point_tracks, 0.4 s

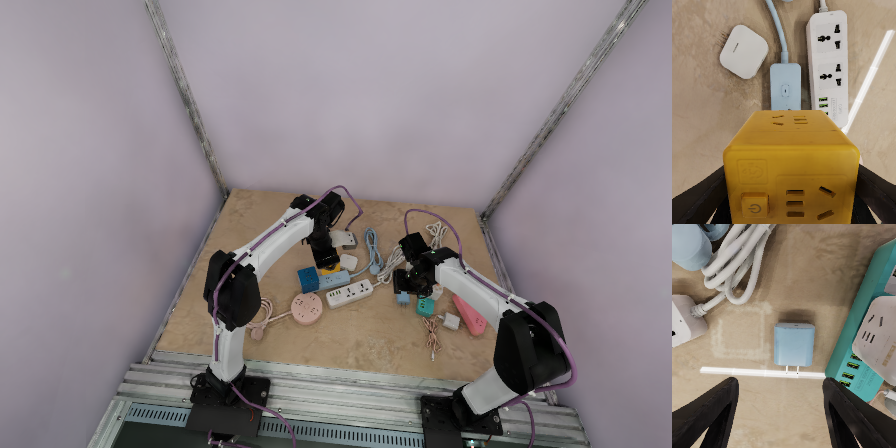R 221 205 847, -5 47 88, 100 8 1, 56. L -24 107 824, 18 59 79, 28 74 -61, 60. Camera 871, 3 -64 -77
0: (418.1, 277.4, 0.741)
1: (393.9, 287.8, 0.846)
2: (417.8, 289.7, 0.847)
10: (319.2, 237.5, 0.729)
11: (331.5, 269.8, 0.799)
12: (324.8, 248.6, 0.848)

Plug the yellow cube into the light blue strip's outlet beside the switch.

0: (418.6, 278.7, 0.742)
1: (395.5, 289.8, 0.847)
2: (419.5, 291.8, 0.846)
10: (321.8, 240.4, 0.743)
11: (329.9, 266.6, 0.826)
12: (326.8, 256.2, 0.850)
